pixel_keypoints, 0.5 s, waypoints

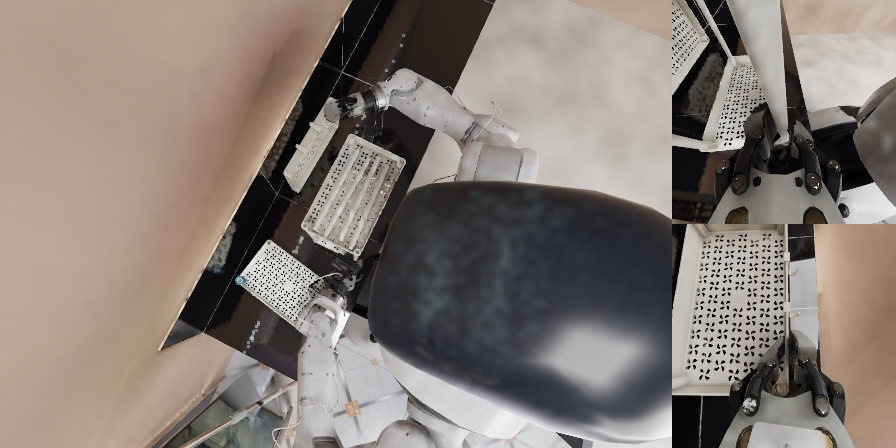R -26 -322 941, -92 38 -6, -2 -19 -98, 4. L 67 91 963, 49 -75 44, 86 50 -11, 10. Camera 1062, 0 -16 -99

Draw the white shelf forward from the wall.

R524319503488343498488339507 L503593500525547501519541500
